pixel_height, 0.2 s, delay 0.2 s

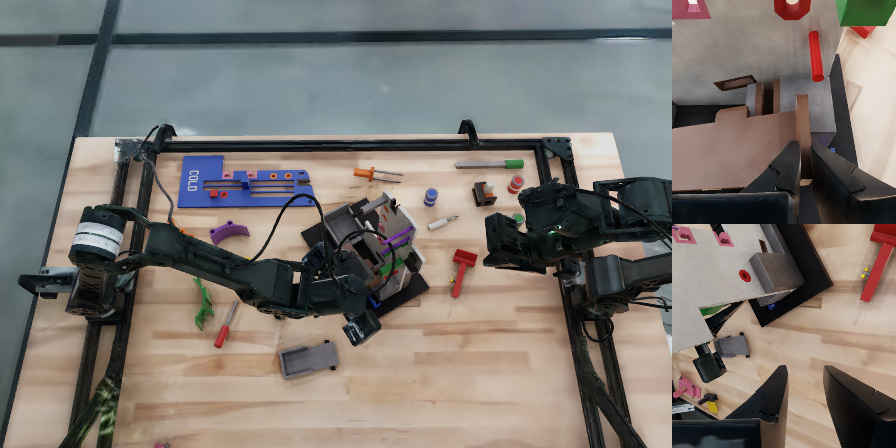R 246 822 321, -58 82 2, 82 58 -3, 19. L 40 966 327, 60 71 36, 51 0 -86, 6. Camera 1041, -1 90 43, 100 1 0

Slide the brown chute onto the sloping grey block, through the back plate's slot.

R496262219500500500501 L367287074500500500494
